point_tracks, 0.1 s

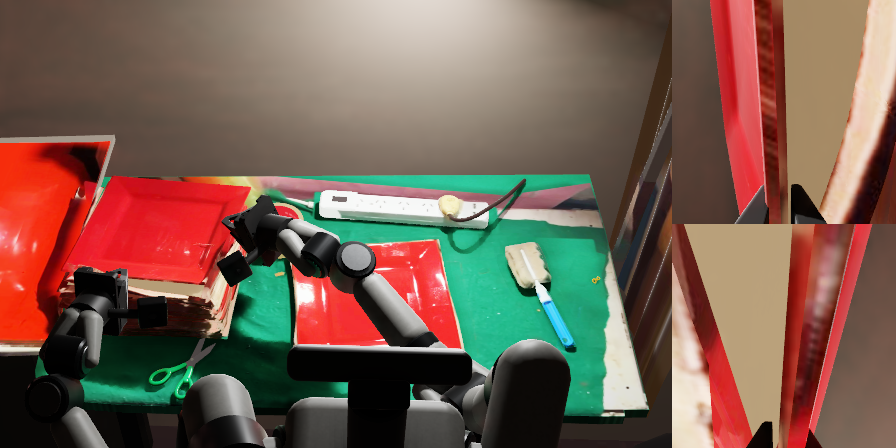R -174 -1 1614, -75 -15 64, -34 -74 -57, 8. L -334 80 1525, 20 -43 88, -3 90 44, 6. Camera 1227, 0 -72 -70
0: (282.3, 234.5, 1.537)
1: (233.3, 229.4, 1.622)
2: (226.5, 216.8, 1.606)
10: (87.8, 314.6, 1.419)
11: (121.4, 282.8, 1.531)
12: (120.3, 268.0, 1.519)

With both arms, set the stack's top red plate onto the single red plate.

0: (282.1, 230.7, 1.532)
1: (231.0, 222.9, 1.613)
2: (226.2, 213.8, 1.601)
10: (88.0, 311.3, 1.414)
11: (121.8, 276.2, 1.523)
12: (121.0, 265.0, 1.514)
